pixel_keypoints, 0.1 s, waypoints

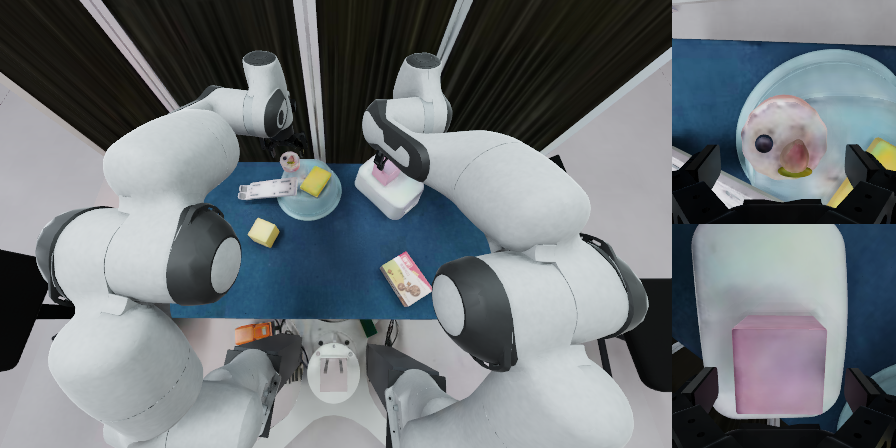R 178 -208 798, 0 38 93, -76 60 -24, 85. L -165 -237 832, 0 37 93, 100 -1 0, 85. Camera 858, 0 -36 -93

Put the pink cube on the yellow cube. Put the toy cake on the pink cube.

R561374531563397527541423529 L447368534468403531439403531
